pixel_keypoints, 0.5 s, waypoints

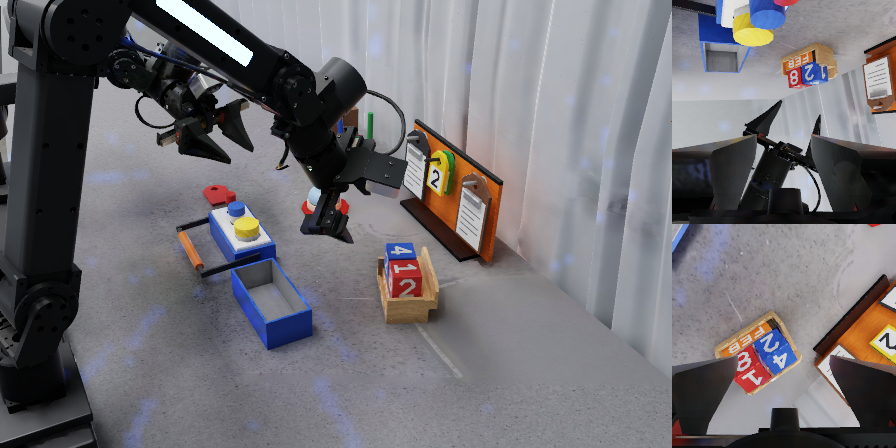R 26 -15 924, 39 59 71, 30 -81 50, 82. L -149 -108 1011, 70 63 -33, 67 -45 59, 43. Camera 611, 0 -85 -53

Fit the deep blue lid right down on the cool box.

R464419472455552479504476477 L353323500419377502386403499
